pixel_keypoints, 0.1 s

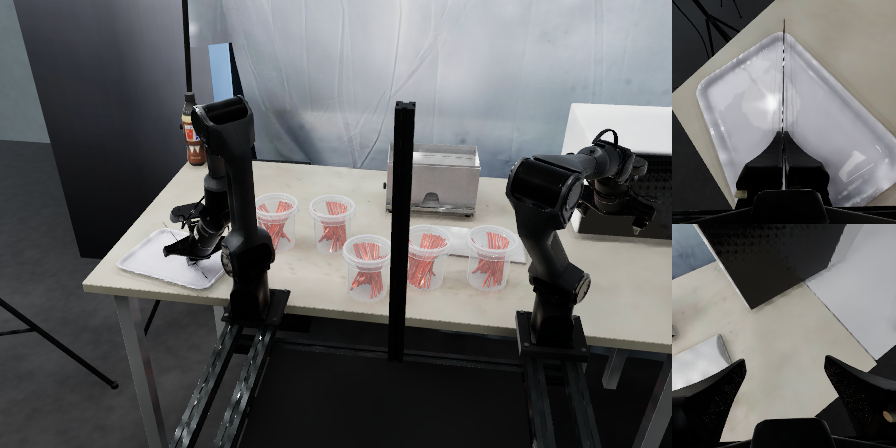R 574 -12 1265, 38 47 80, 76 34 -56, 100. L -344 84 1441, -45 48 75, 82 -12 57, 1. Camera 836, 0 -86 -52

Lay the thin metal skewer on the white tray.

R772447500745478500803506500 L373521501361556499356557502
